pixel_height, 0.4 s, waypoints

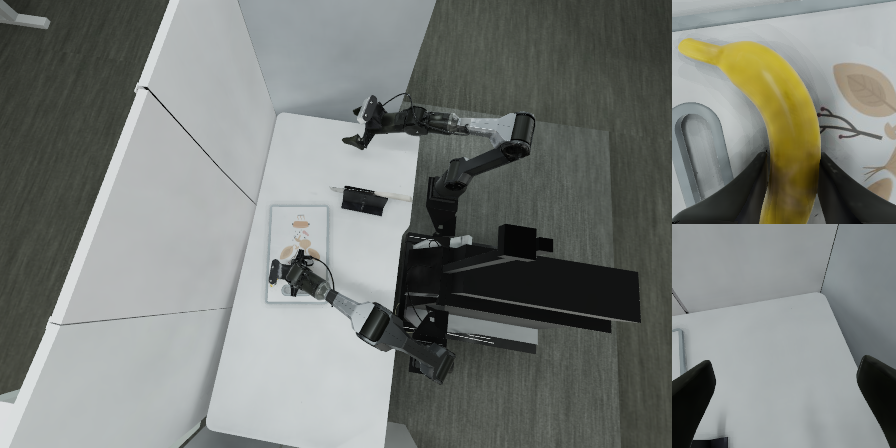R 49 883 526, -77 57 27, 33 0 94, 98. L -139 1109 88, -14 98 13, 16 -11 98, 34. Camera 1142, 0 97 23, 100 0 0

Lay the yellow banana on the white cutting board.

R352126259500500500501 L296269035502499502466
